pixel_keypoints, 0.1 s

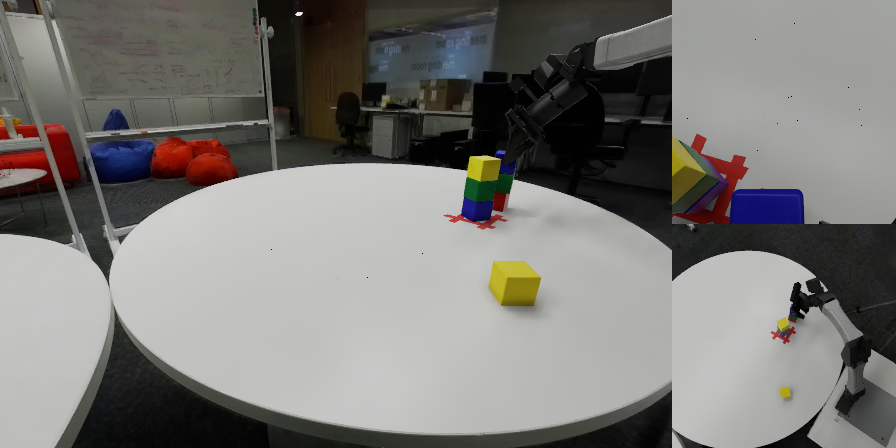R 435 -166 816, -62 53 58, 48 -33 81, 74. Camera 303, -1 -92 -39

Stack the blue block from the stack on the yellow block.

R719357504671412509672403500
